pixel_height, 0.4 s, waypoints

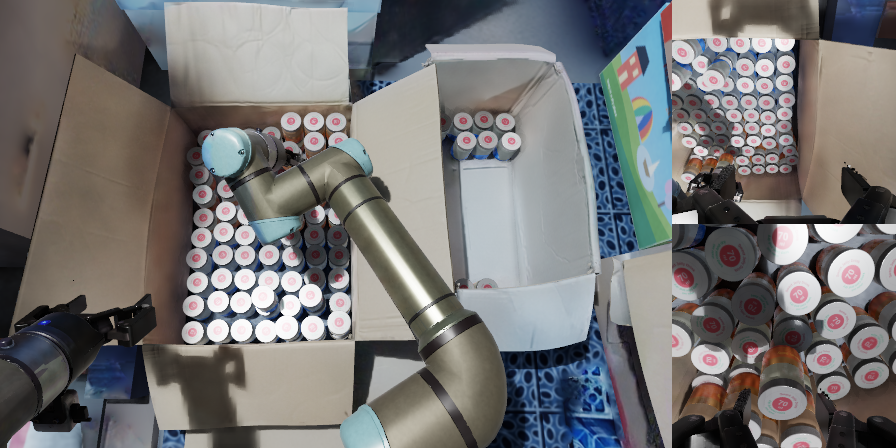R -118 907 418, 16 90 41, -93 0 37, 56. L -309 632 68, 1 88 48, -100 1 1, 88. Camera 1073, 0 96 27, 100 1 0

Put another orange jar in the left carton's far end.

R330146250478455486499
